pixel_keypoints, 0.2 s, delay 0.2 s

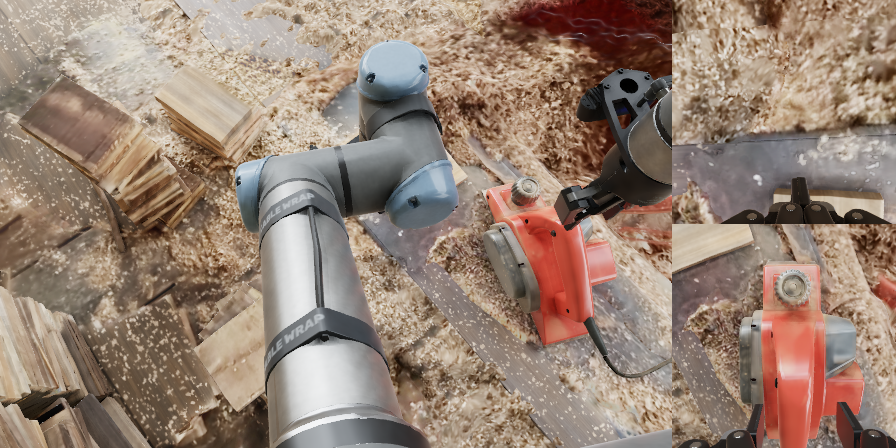R 322 -11 659, 0 37 93, 97 -24 9, 52. L 76 -28 823, 5 43 90, -55 -74 39, 0. Camera 811, 0 -37 -93

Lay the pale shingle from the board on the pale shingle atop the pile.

R805415481728492484777474484 L550414500
